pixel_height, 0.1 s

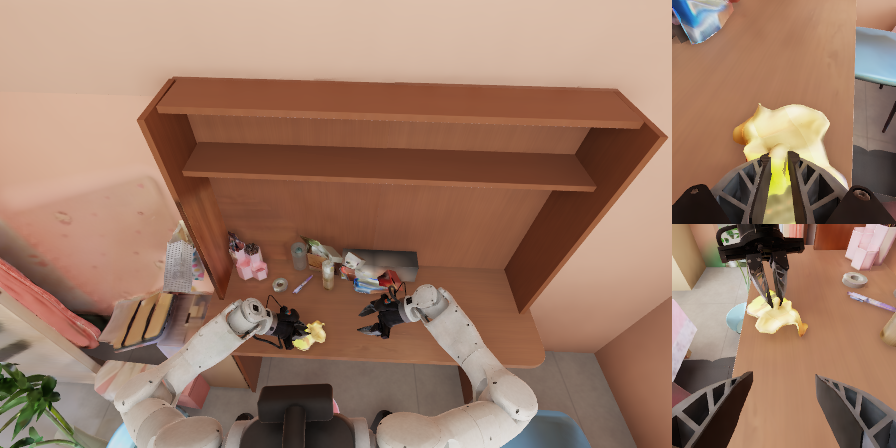R 96 1064 545, -78 62 6, 8 0 100, 49. L -95 1130 543, 69 71 15, 23 -2 -97, 11. Camera 1170, 0 73 68, 100 -1 0

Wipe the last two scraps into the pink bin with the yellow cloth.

R363323105500500500501 L306329040501500501489
